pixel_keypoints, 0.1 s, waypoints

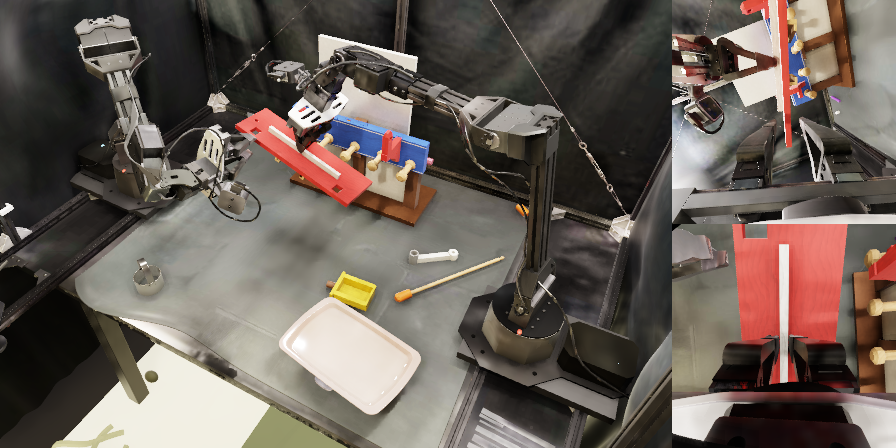R -67 -156 1064, -39 57 72, 54 -49 68, 8. L -173 -155 1048, 63 -40 67, -30 67 68, 30. Camera 855, 0 -74 -68

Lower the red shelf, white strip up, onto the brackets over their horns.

R490319499464388502470382497 L372409510417397511422364508
